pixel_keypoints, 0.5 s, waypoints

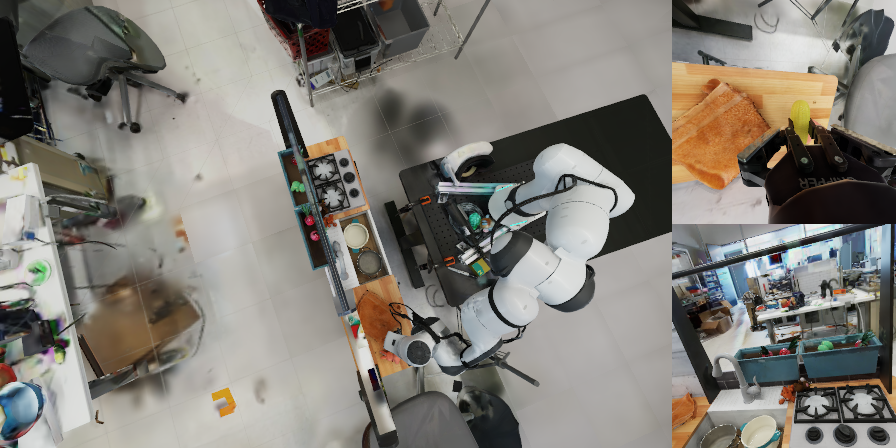R 272 513 1119, 7 37 93, 38 85 -37, 29. Camera 1360, 0 -16 -99

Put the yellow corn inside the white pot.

R565646489561643486562650495
